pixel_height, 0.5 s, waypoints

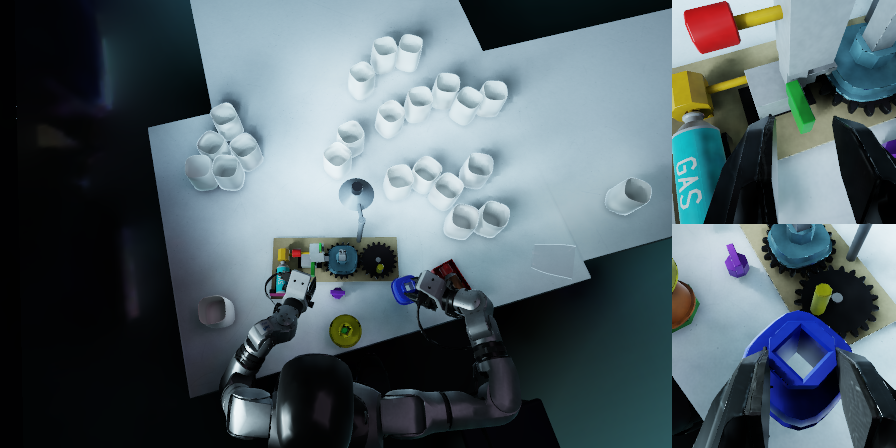R 181 1023 191, -67 65 35, 45 -1 89, 34. L -79 1077 228, 26 57 77, 95 0 -32, 31. Camera 1150, 0 94 33, 100 0 0

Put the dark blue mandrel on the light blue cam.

R360253197500534502466 L308278073500500500499
